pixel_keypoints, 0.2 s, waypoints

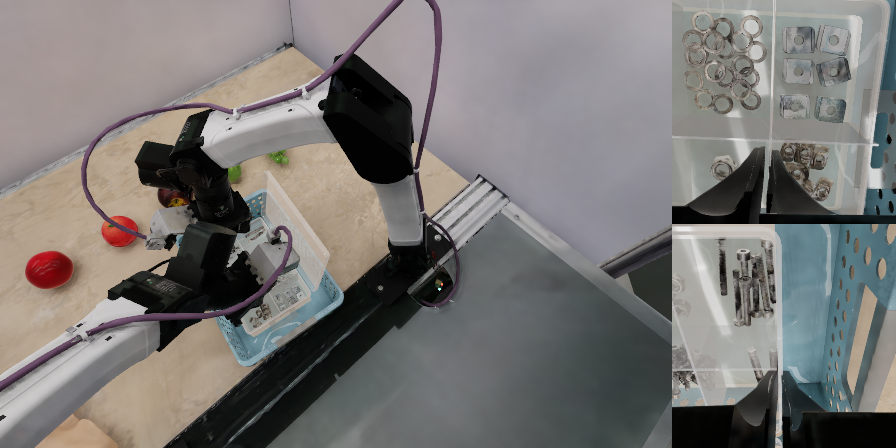R -191 9 693, -14 55 82, -57 -73 39, 2. L -142 137 640, 44 11 89, 58 72 -38, 2. Camera 689, 0 -48 -88

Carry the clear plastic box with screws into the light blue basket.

R404460535414517532410509529 L381622540430617533426607529
